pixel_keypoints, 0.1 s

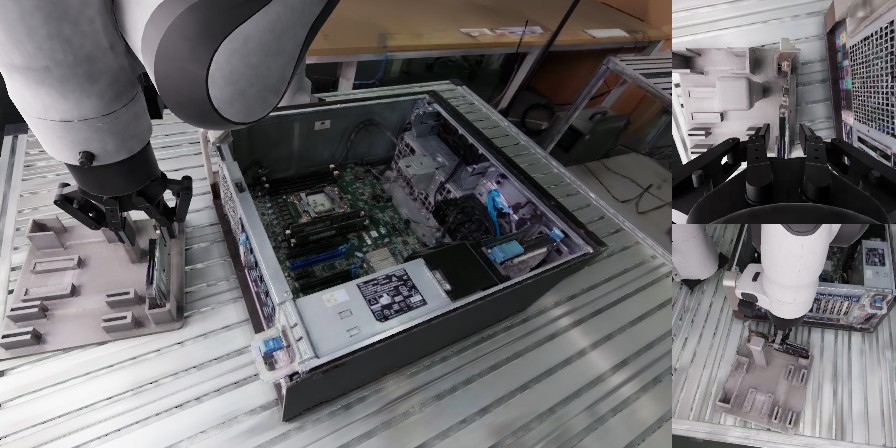R -241 9 438, -16 60 79, 96 -10 27, 36. Camera 492, 15 -64 -75

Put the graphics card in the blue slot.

R283423524292525520336518517
